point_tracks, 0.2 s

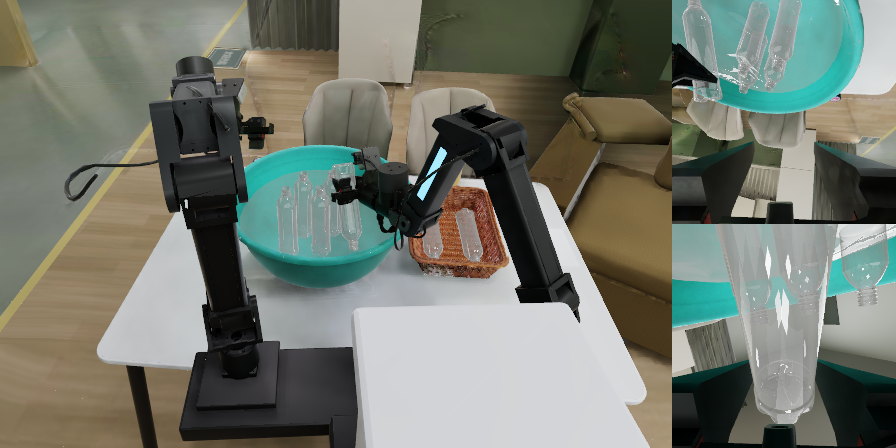R 20 -101 1103, -56 -38 74, -83 18 -54, 50. L -180 -162 945, 25 10 96, -97 -5 26, 55. Camera 847, 1 -79 -62
0: (376.6, 198.1, 1.015)
1: (356.6, 178.9, 1.122)
2: (332.4, 182.7, 1.084)
10: (217.1, 125.2, 0.829)
11: (229.7, 143.2, 0.954)
12: (264.0, 143.3, 0.935)

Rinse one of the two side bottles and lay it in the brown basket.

0: (377.6, 186.3, 1.000)
1: (350.2, 168.8, 1.096)
2: (340.1, 170.3, 1.080)
10: (217.9, 124.1, 0.830)
11: (229.2, 142.6, 0.955)
12: (264.1, 143.7, 0.936)
